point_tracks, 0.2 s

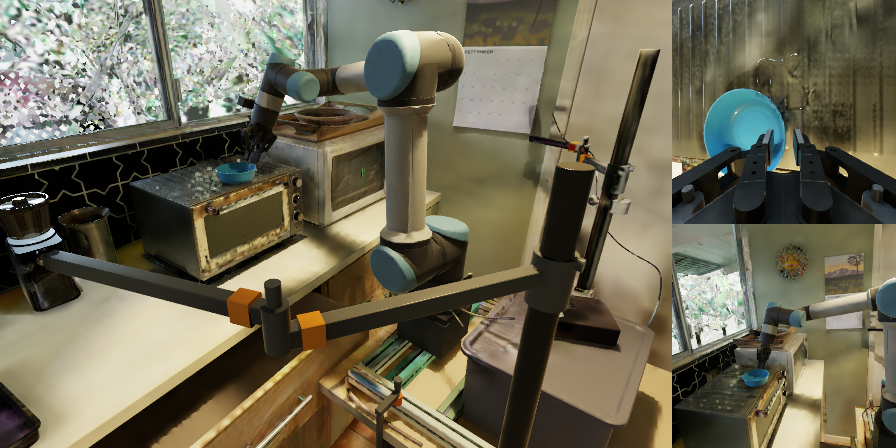R -254 -203 1214, -35 88 30, 58 -5 81, 22. Camera 642, 0 -91 -42
0: (264.0, 118.9, 1.178)
1: (246.9, 156.5, 1.197)
2: (257.3, 157.7, 1.231)

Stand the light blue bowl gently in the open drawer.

0: (263.1, 121.7, 1.180)
1: (246.2, 159.2, 1.199)
2: (256.5, 160.3, 1.233)
